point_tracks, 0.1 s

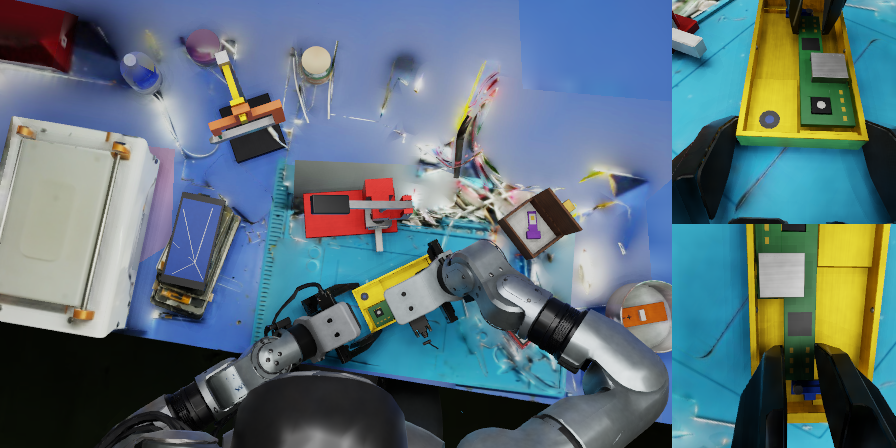R 124 94 849, -27 25 93, -43 -90 12, 16. L 42 126 853, 78 -30 55, 44 89 -14, 68. Camera 873, 1 -14 -99
0: (459.6, 274.5, 0.737)
1: (426.7, 300.2, 0.847)
2: (415.6, 277.7, 0.851)
10: (297.4, 344.2, 0.787)
11: (378.0, 337.9, 0.847)
12: (351.3, 283.1, 0.859)

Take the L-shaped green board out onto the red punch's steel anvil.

0: (461.1, 272.7, 0.730)
1: (425.1, 294.4, 0.840)
2: (418.7, 281.3, 0.843)
10: (297.4, 344.1, 0.787)
11: (375.5, 332.9, 0.848)
12: (353.5, 287.8, 0.858)
